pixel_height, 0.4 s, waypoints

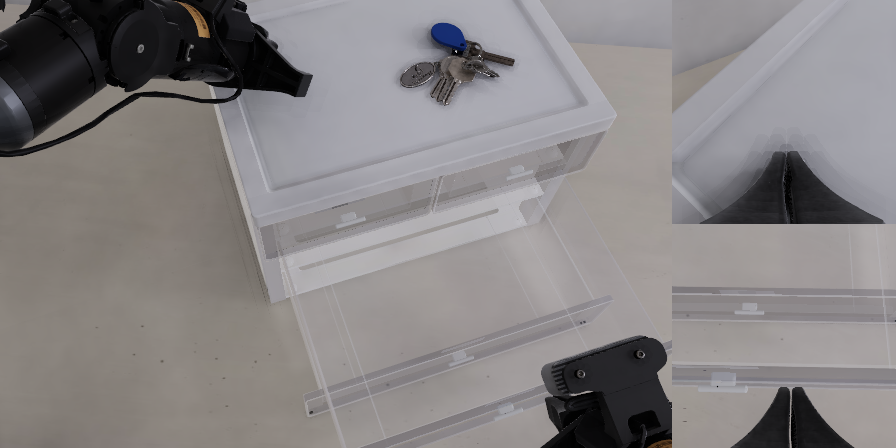R 197 570 128, -18 83 53, 95 0 31, 0. L -69 455 439, 38 70 60, 85 0 -53, 0. Camera 697, 0 88 48, 100 0 0

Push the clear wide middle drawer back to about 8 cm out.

R547382128500500500500 L266055239496500502500
